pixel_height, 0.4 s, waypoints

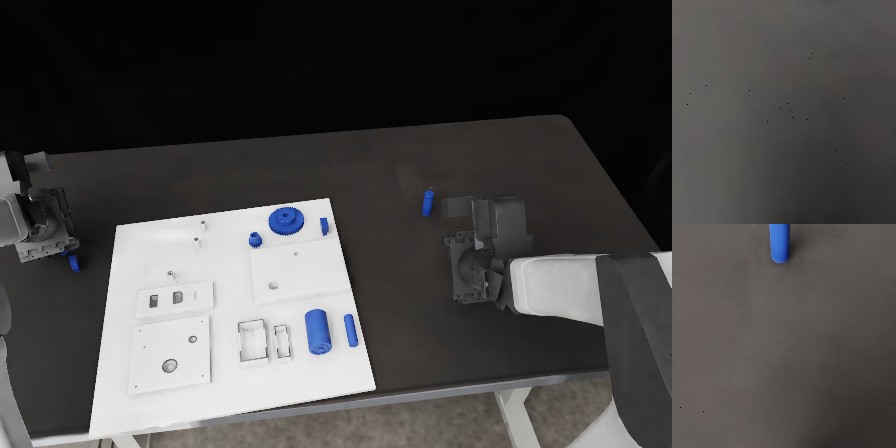R 188 677 495, -10 71 70, 99 1 13, 10. L -469 690 587, -26 72 64, 93 0 37, 38. Camera 707, 0 73 68, 100 1 0

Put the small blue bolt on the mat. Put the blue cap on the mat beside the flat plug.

R460289030500500500490 L079231097513536498499
